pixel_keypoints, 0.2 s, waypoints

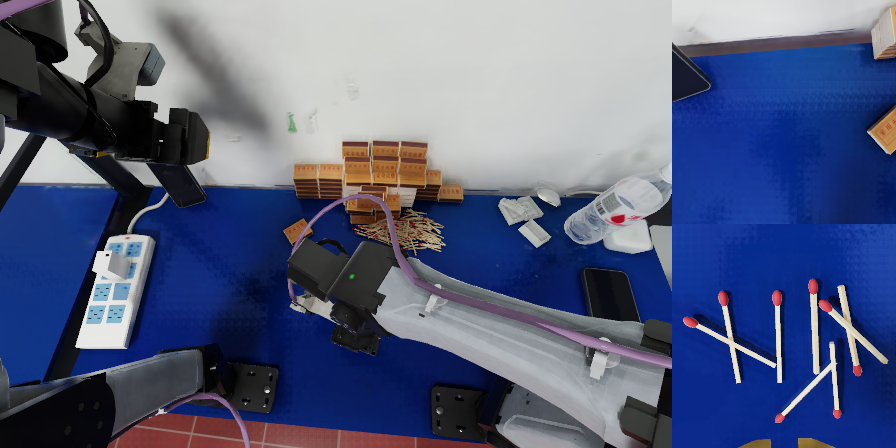R 42 167 548, 4 45 89, 36 -84 40, 4. L -229 -106 430, 11 -2 99, 99 9 -11, 93. Camera 628, -5 -45 -89

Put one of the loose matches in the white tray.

R530626500526658502529642498
